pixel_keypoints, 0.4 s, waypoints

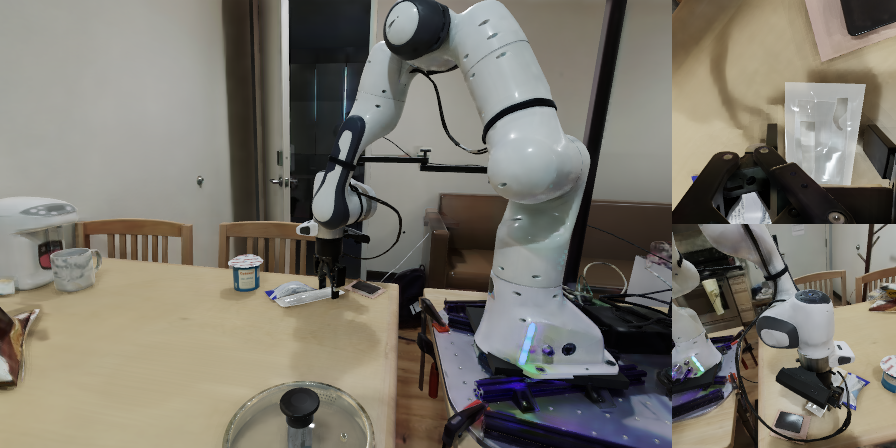R -22 195 980, -2 97 23, 52 20 -83, 66. Camera 420, 2 -97 -23

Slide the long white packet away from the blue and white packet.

R494541498490597475495602523
